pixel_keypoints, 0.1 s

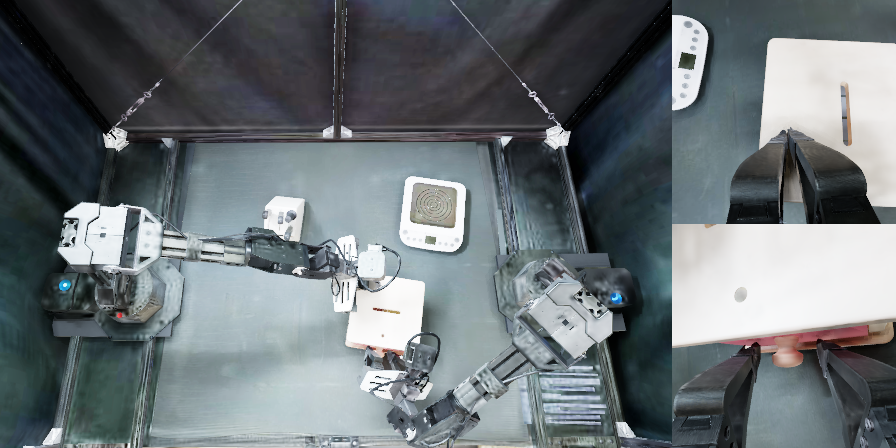R 94 277 966, -21 -42 88, 89 29 36, 42. L 85 126 951, 71 29 64, -6 93 -36, 0. Camera 1057, 1 -35 -94

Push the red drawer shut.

R562754502533687503554694500 L498574500537600501538587501
